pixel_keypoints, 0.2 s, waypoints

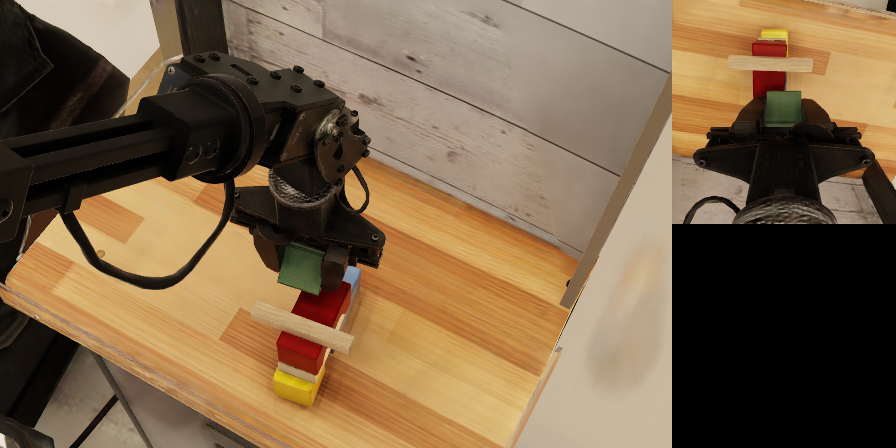R -19 22 613, 0 49 87, -94 -30 16, 29. Camera 645, 0 -51 -86

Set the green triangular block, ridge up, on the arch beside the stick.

R480419502512582501453551501
